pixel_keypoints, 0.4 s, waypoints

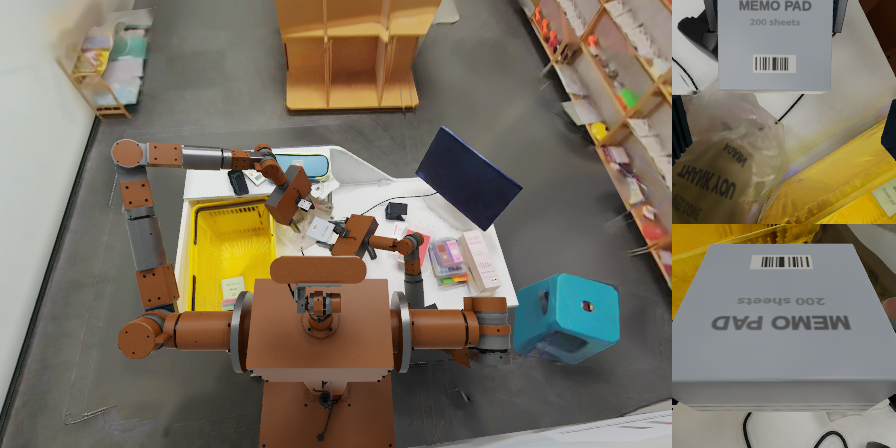R -32 34 1239, -79 -11 60, 44 -79 44, 75. L -104 -21 1194, 30 57 76, -43 80 -43, 88. Camera 1370, 1 -47 -88

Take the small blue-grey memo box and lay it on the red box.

R549530502516524517525507501 L450449487457507487474464490
